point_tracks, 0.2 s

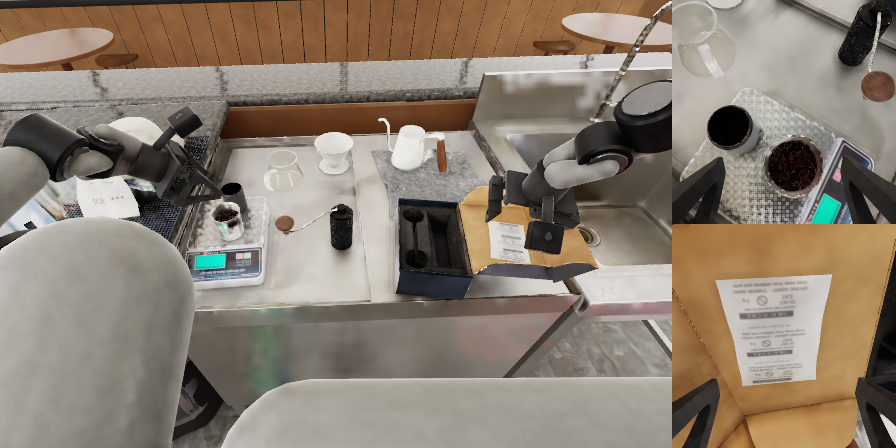R 320 -4 597, 0 53 85, -97 -22 13, 87. L -238 -76 619, 59 20 78, 58 58 -58, 73. Base. Camera 550, -2 -70 -72
0: (551.1, 178.7, 0.495)
1: (545.4, 228.3, 0.589)
2: (483.7, 215.3, 0.604)
10: (141.1, 160.5, 0.525)
11: (217.6, 196.6, 0.592)
12: (199.9, 171.2, 0.646)
base: (0.000, 0.000, 0.000)

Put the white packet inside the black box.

0: (551.2, 181.7, 0.497)
1: (546.0, 231.0, 0.591)
2: (483.7, 217.9, 0.606)
10: (141.2, 160.6, 0.525)
11: (217.8, 196.7, 0.592)
12: (199.9, 171.0, 0.646)
